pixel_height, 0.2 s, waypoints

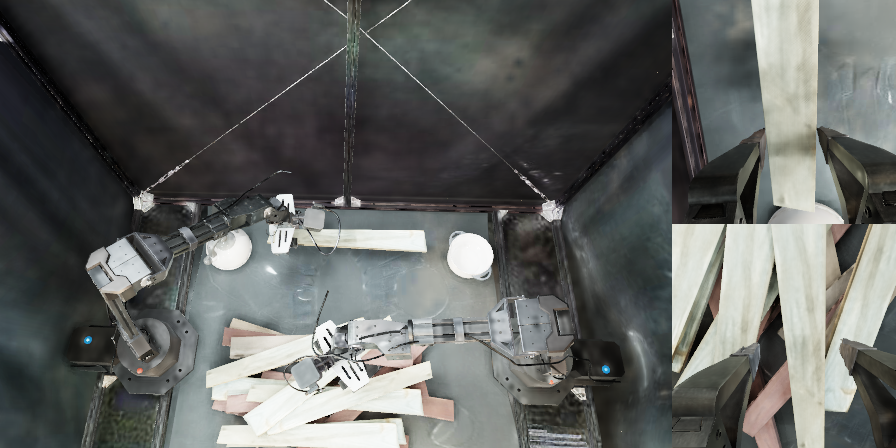R -6 1103 146, -21 97 -14, -54 1 84, 62. L -108 1156 484, 28 96 7, -5 9 -99, 40. Camera 1251, 0 91 41, 100 0 0

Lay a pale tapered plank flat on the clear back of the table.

R328370151500500502501 L294239068497499503488
